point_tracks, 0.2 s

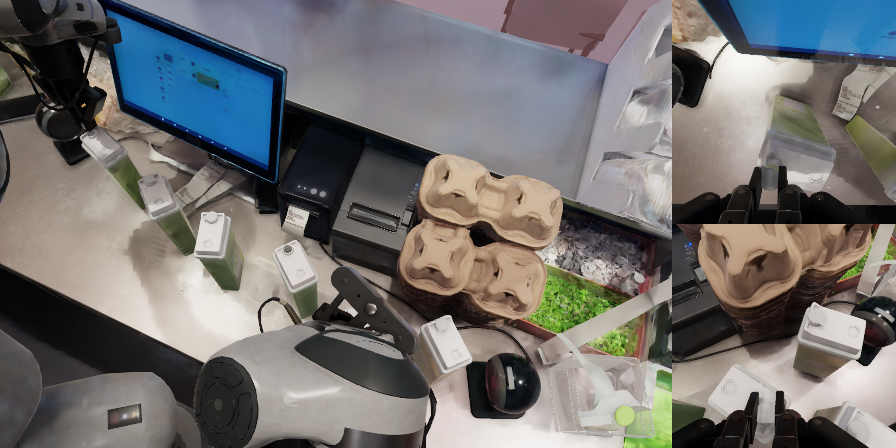R 50 163 671, 39 8 92, 66 67 -34, 18. L -454 -185 849, -8 60 79, 91 36 -18, 17. Camera 906, 0 -45 -89
0: (339.0, 352.5, 0.561)
1: (362.1, 328.4, 0.677)
2: (380.2, 348.3, 0.665)
10: (59.2, 63.7, 0.754)
11: (93.5, 125.0, 0.846)
12: (76.6, 118.4, 0.853)

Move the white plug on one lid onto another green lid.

0: (339.0, 351.0, 0.563)
1: (365.9, 331.4, 0.676)
2: (375.7, 342.1, 0.670)
10: (57.9, 63.7, 0.751)
11: (88.9, 123.5, 0.845)
12: (79.8, 120.0, 0.848)
